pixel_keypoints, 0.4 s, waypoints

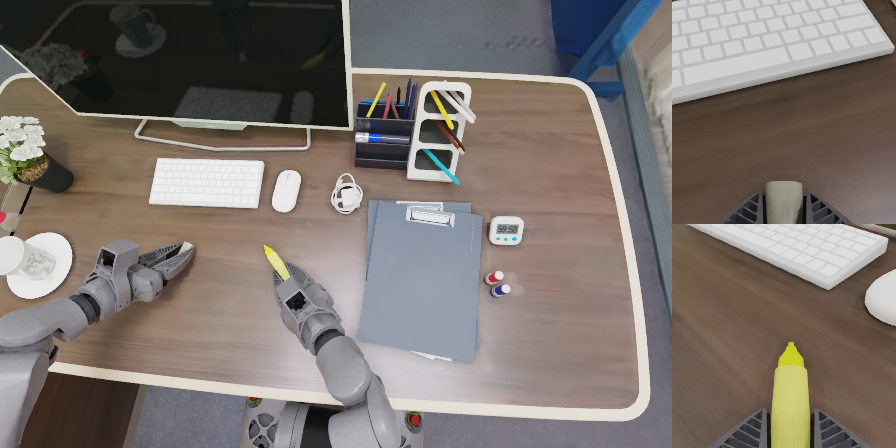R -120 108 785, -44 -39 81, 78 -61 14, 23. L -361 64 816, 31 -33 89, 92 34 -20, 22. Base. Camera 787, -8 -32 -94

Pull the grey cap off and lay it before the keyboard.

R467616502442577503452565500 L308575501354544503345537500
